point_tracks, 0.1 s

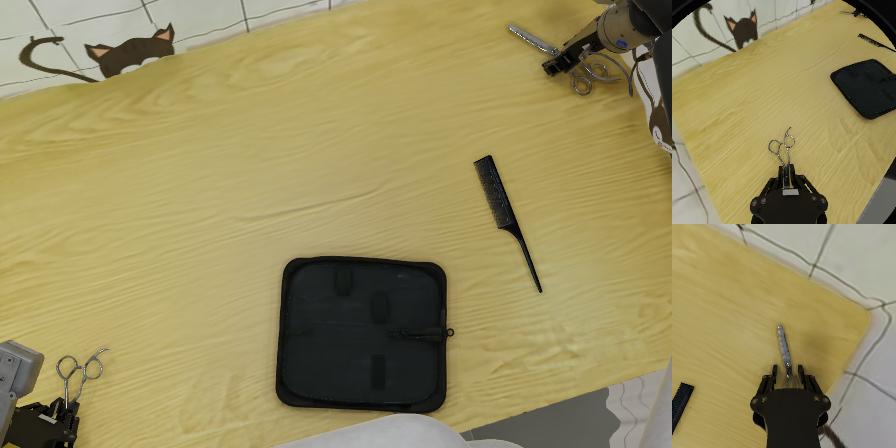R 316 -236 1170, -20 5 98, 73 -66 18, 37. L -325 221 997, 19 -23 95, 92 37 -10, 12. Camera 1078, 0 -27 -96
0: (606.3, 31.8, 1.052)
1: (547.9, 67.8, 1.164)
2: (575.9, 42.4, 1.175)
10: (6.3, 459.2, 0.883)
11: (75.8, 414.3, 0.996)
12: (51.5, 403.8, 0.999)

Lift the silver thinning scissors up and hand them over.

0: (605.7, 33.3, 1.056)
1: (550.5, 66.3, 1.170)
2: (572.4, 46.4, 1.178)
10: (6.3, 459.3, 0.883)
11: (71.1, 412.2, 0.997)
12: (56.1, 405.7, 0.999)
